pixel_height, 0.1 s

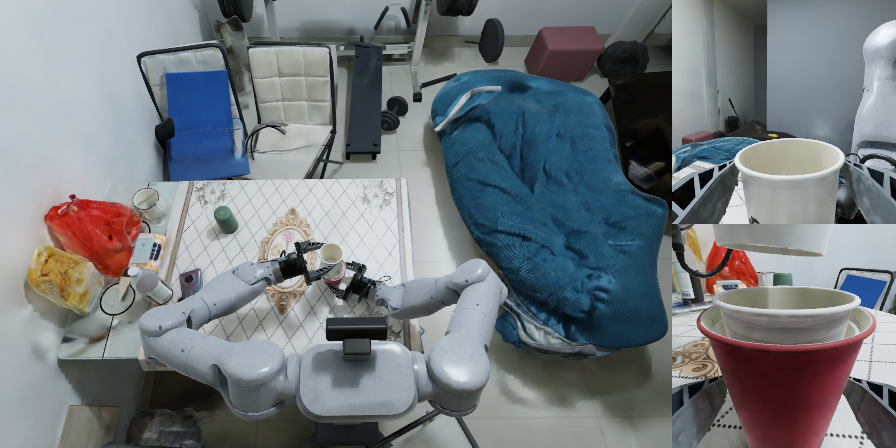R -17 1261 489, -85 22 49, 50 0 87, 76. L -25 1107 490, 95 -3 31, 31 -4 -95, 70. Camera 1315, -1 88 48, 100 1 0

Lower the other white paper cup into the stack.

R333274054500500500493 L331256202505503496493
